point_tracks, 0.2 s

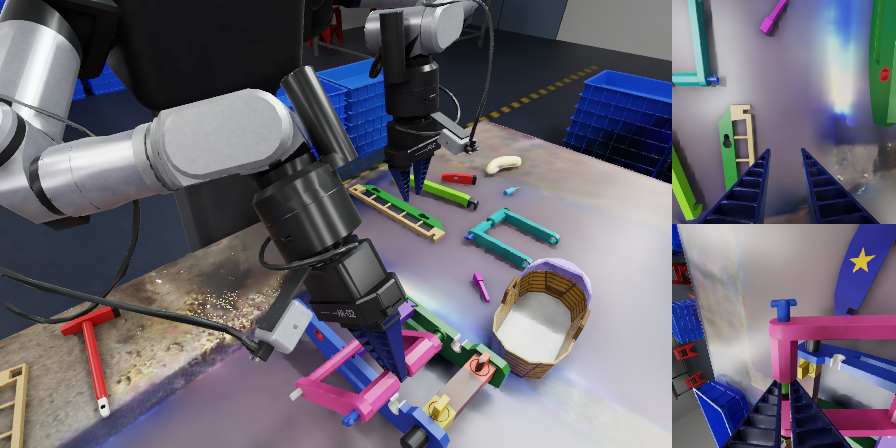R 63 158 431, 42 90 9, -53 16 83, 10. L 145 -57 761, 14 88 46, -74 40 -53, 32. Camera 550, 0 -80 -60
0: (347.9, 272.5, 0.419)
1: (404.9, 374.8, 0.418)
2: (386.6, 370.9, 0.443)
10: (409.2, 131.1, 0.706)
11: (403.9, 198.9, 0.747)
12: (421.7, 188.8, 0.775)

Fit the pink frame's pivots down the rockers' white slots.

0: (392.6, 252.0, 0.443)
1: (456.9, 347.2, 0.428)
2: (444.2, 348.3, 0.445)
10: (409.2, 131.1, 0.706)
11: (403.8, 199.0, 0.747)
12: (422.0, 188.7, 0.776)
